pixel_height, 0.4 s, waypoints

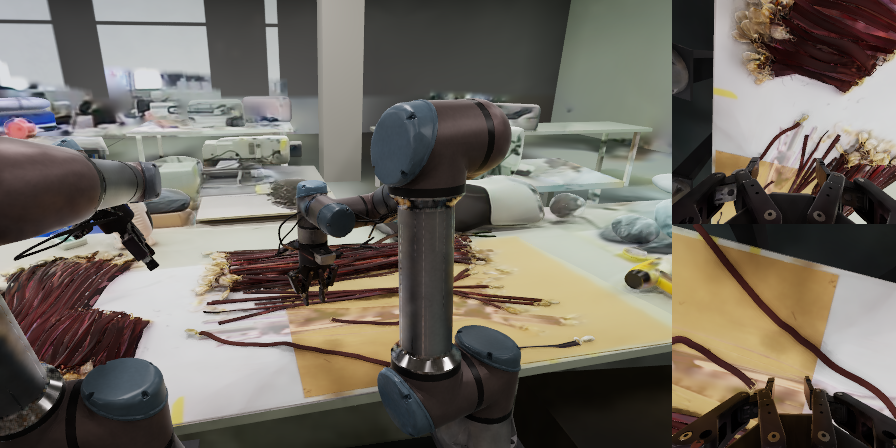R -60 587 1017, -1 100 0, -89 0 -46, 41. L -436 433 930, 41 89 21, -46 1 89, 75. Camera 705, 0 34 94, 100 0 0

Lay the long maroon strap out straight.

R246307099500450500501 L066261295509505484510
